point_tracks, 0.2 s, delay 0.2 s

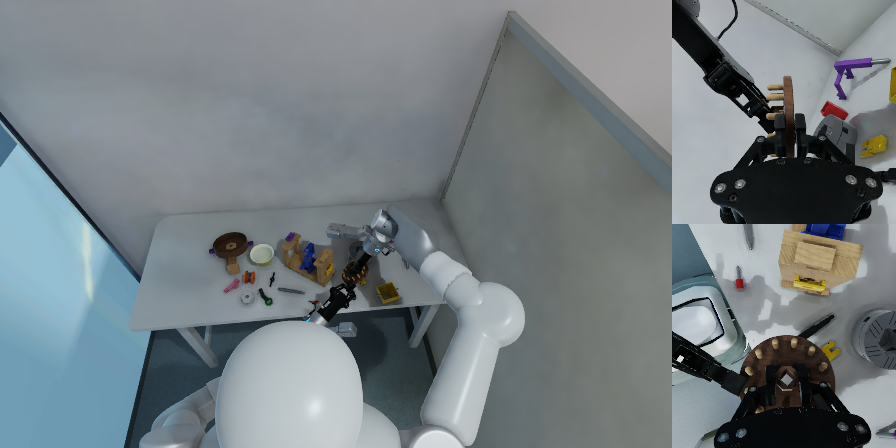R 56 144 1135, -35 55 76, 28 -71 64, 20. L 48 195 1116, 67 -69 30, 46 69 56, 7. Camera 1142, 1 -63 -78
0: (368.9, 250.2, 1.044)
1: (351.7, 273.3, 1.122)
2: (354.8, 263.6, 1.148)
10: (325.6, 313.8, 1.081)
11: (352.8, 287.7, 1.124)
12: (349.1, 282.6, 1.109)

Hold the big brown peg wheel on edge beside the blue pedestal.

0: (368.8, 250.2, 1.044)
1: (351.1, 275.2, 1.117)
2: (355.3, 261.8, 1.153)
10: (325.3, 313.3, 1.082)
11: (351.9, 286.5, 1.123)
12: (349.2, 282.8, 1.112)
